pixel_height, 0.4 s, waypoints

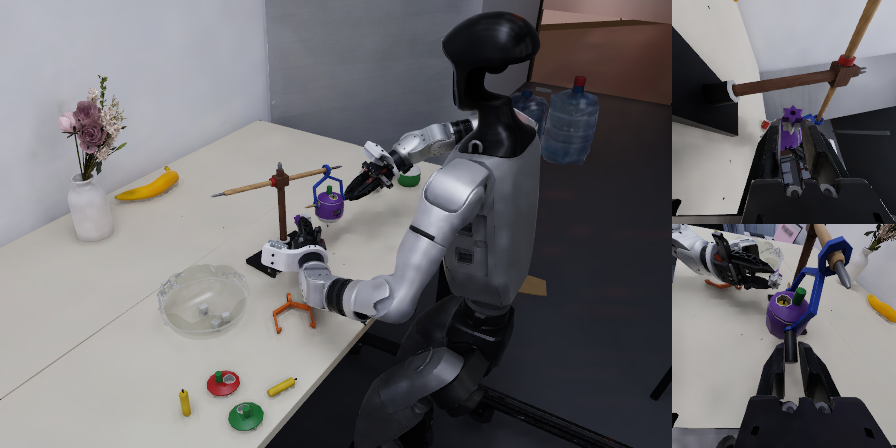R 34 611 1110, -79 46 -39, -54 -25 80, 14. L -70 617 998, -20 -14 97, 14 -98 -12, 21. Camera 718, 0 52 85, 100 0 0

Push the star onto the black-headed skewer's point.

R351195108499500500486 L297217112500499501487
